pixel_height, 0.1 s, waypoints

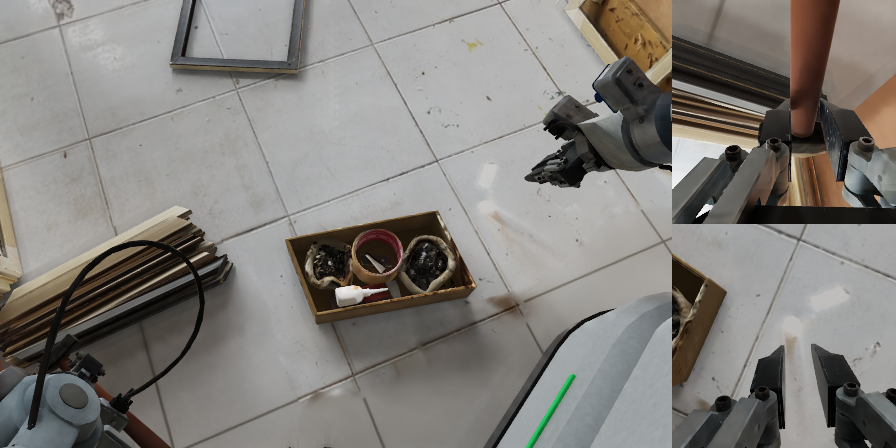R 298 696 366, -28 93 24, 66 0 75, 19. L -359 743 77, -35 90 26, -61 -1 -79, 19. Camera 864, 0 93 38, 100 0 0

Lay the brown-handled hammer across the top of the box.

R556166176502500503502 L101363123501506500481
